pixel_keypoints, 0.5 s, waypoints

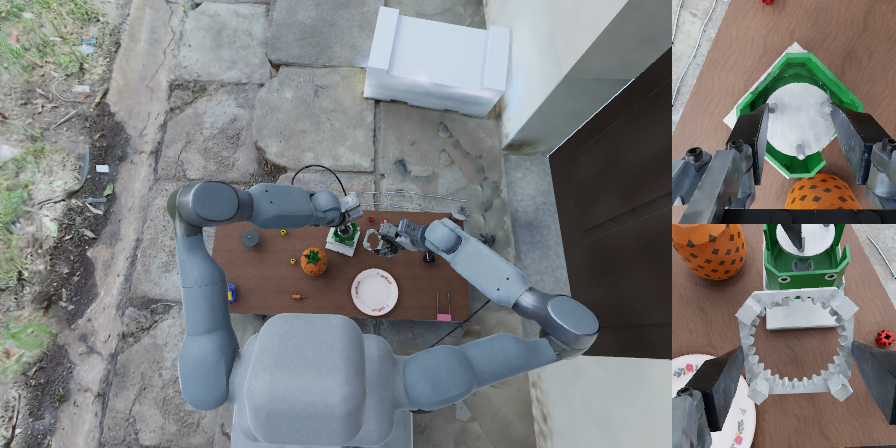R 135 59 1254, -54 8 84, 32 -90 30, 70. L 39 12 1281, 24 19 95, 43 86 -28, 40. Camera 1529, 0 -31 -95

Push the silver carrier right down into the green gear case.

R563523500535541501542510498 L503499524514518523508501521
